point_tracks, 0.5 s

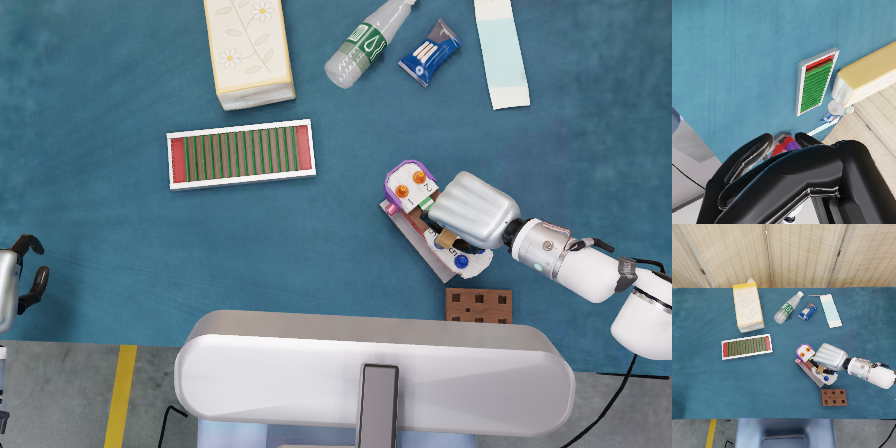R 163 20 974, -29 54 79, -78 -61 13, 23, tips -22 103 111, -42 122 137, -43 79 92, -54 79 74, -68 84 61. L -414 52 938, 62 -27 74, -6 -95 -30, 17, tips 29 97 114, 53 115 133, 49 78 87, 63 78 74, 72 83 55. Camera 1117, 0 -19 -98
0: (485.8, 189.8, 0.880)
1: (458.9, 246.5, 0.972)
2: (435.7, 228.6, 0.977)
3: (-0.022, 0.103, 0.111)
4: (-0.042, 0.122, 0.137)
5: (-0.043, 0.079, 0.092)
6: (-0.054, 0.079, 0.074)
7: (-0.068, 0.084, 0.061)
10: (-46.0, 289.7, 0.849)
11: (40.1, 248.1, 0.932)
12: (45.3, 273.0, 0.943)
13: (0.029, 0.097, 0.114)
14: (0.053, 0.115, 0.133)
15: (0.049, 0.078, 0.087)
16: (0.063, 0.078, 0.074)
17: (0.072, 0.083, 0.055)

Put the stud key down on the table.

0: (484.1, 186.5, 0.883)
1: (461.3, 245.8, 0.973)
2: (433.5, 227.7, 0.979)
4: (-0.042, 0.121, 0.137)
10: (-46.0, 289.6, 0.849)
11: (40.2, 247.9, 0.932)
12: (45.4, 273.1, 0.943)
13: (0.028, 0.098, 0.114)
14: (0.053, 0.114, 0.133)
